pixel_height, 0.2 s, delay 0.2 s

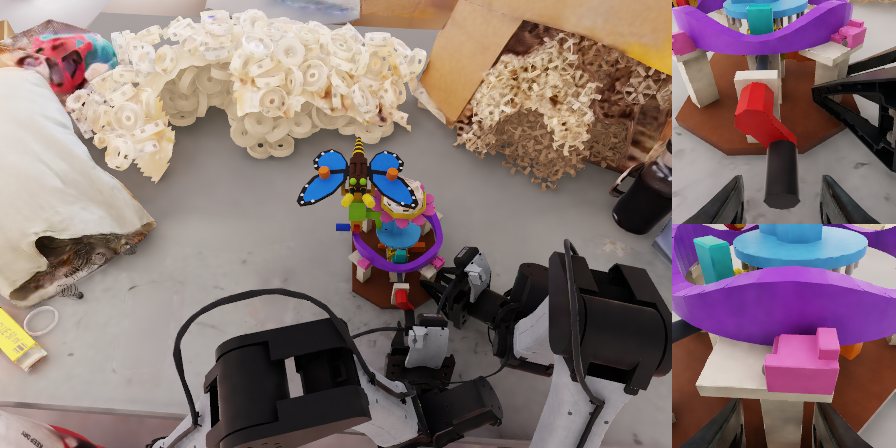R 178 719 444, -73 23 65, 66 0 75, 35. L 127 710 338, 0 27 96, 100 3 -1, 39. Camera 752, 0 78 62, 100 0 0

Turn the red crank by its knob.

R432277034500501500501 L411326037498501500501
